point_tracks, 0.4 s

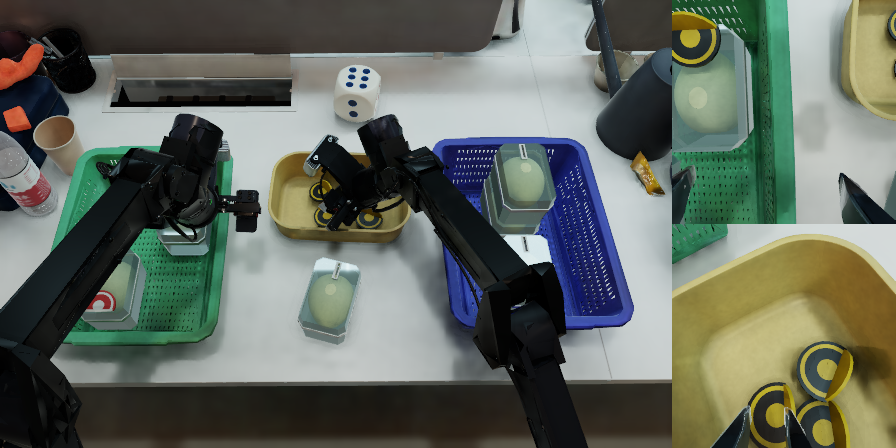R -12 -37 970, -59 18 79, 49 -70 53, 23. L -189 -9 850, 1 16 99, 100 4 -1, 88. Camera 872, 0 -51 -86
0: (374.5, 186.4, 0.876)
1: (323.0, 211.0, 0.958)
2: (335.5, 193.9, 0.981)
10: (189.9, 202.1, 0.732)
11: (246.4, 219.1, 0.850)
12: (174.9, 216.4, 0.851)

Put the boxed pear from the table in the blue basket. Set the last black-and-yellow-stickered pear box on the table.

0: (376.8, 191.9, 0.817)
1: (327.0, 211.2, 0.910)
2: (344.5, 195.1, 0.930)
10: (153.5, 164.8, 0.761)
11: (212.4, 195.0, 0.876)
12: (142.7, 194.8, 0.877)
